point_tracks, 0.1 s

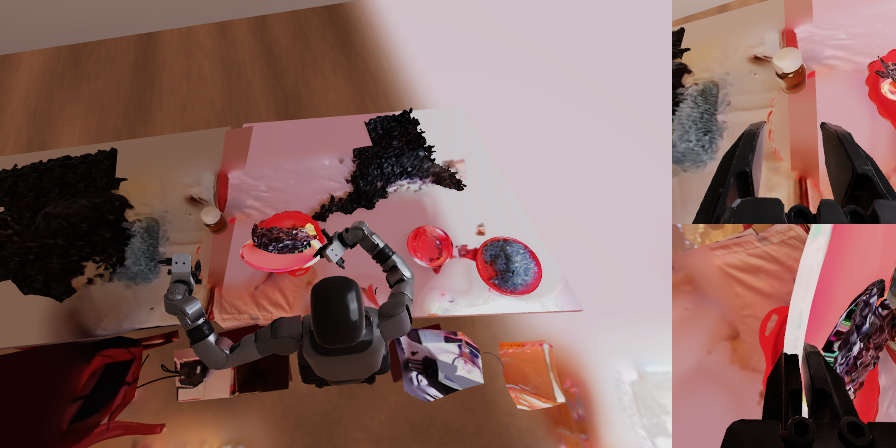R -65 105 1154, -77 48 43, -60 -78 -19, 3. L -432 113 1051, -11 -51 85, 98 9 17, 36. Camera 1223, -2 -47 -88
0: (344.5, 239.2, 1.103)
1: (318.2, 258.8, 1.156)
2: (314.0, 253.6, 1.152)
10: (179.9, 288.7, 0.948)
11: (200.7, 262.5, 1.055)
12: (180.9, 261.2, 1.046)

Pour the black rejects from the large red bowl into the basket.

0: (345.0, 237.4, 1.105)
1: (318.3, 257.7, 1.154)
2: (314.6, 253.0, 1.151)
10: (179.9, 288.7, 0.948)
11: (200.8, 262.5, 1.056)
12: (180.9, 261.2, 1.046)
